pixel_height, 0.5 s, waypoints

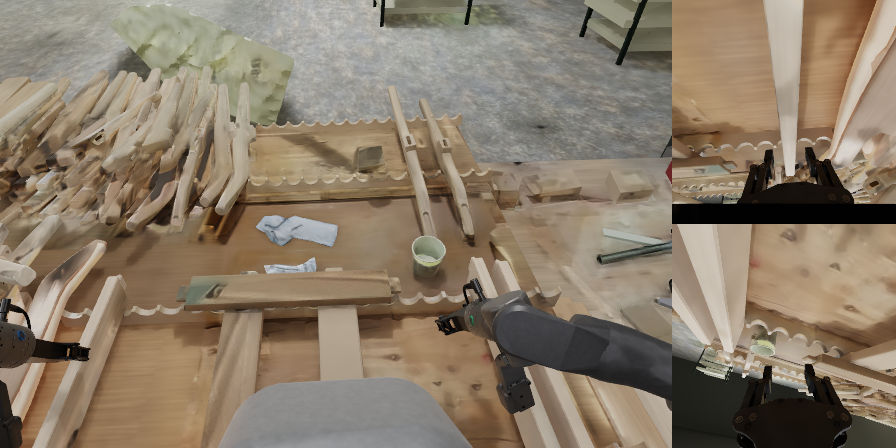R 208 640 504, -4 75 66, -90 26 -35, 41. L -446 657 433, -2 88 48, -100 0 -5, 41. Camera 790, 0 65 76, 100 0 0

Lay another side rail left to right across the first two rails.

R518327143474539525499 L068356133500500500499
